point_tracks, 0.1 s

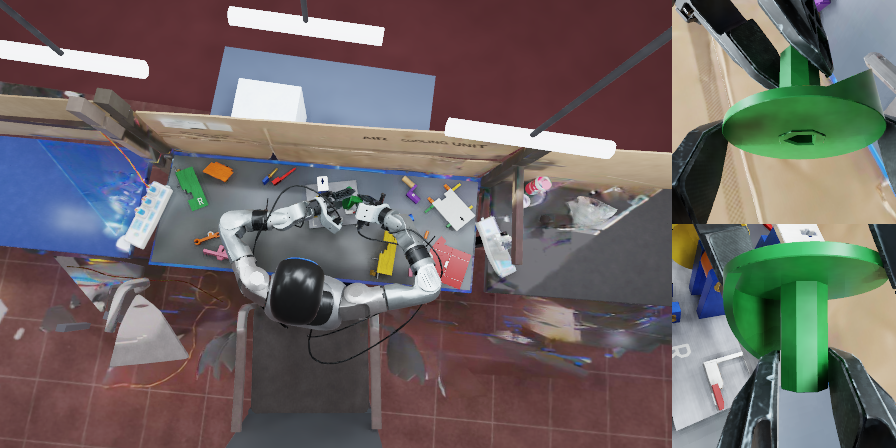R 71 -75 1150, -66 -44 61, 29 -90 -33, 21. L 35 -83 1138, 84 -30 45, -35 33 87, 72. Camera 1270, 0 -15 -99
0: (386.9, 216.5, 1.076)
1: (356.5, 206.1, 1.156)
2: (360.6, 194.1, 1.143)
10: (314.0, 208.0, 1.083)
11: (342.0, 202.8, 1.178)
12: (353.3, 191.0, 1.098)

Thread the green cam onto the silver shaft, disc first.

0: (387.0, 216.6, 1.076)
1: (357.6, 203.1, 1.153)
2: (359.5, 197.2, 1.146)
10: (314.0, 208.1, 1.083)
11: (344.1, 200.7, 1.162)
12: (351.0, 193.5, 1.113)
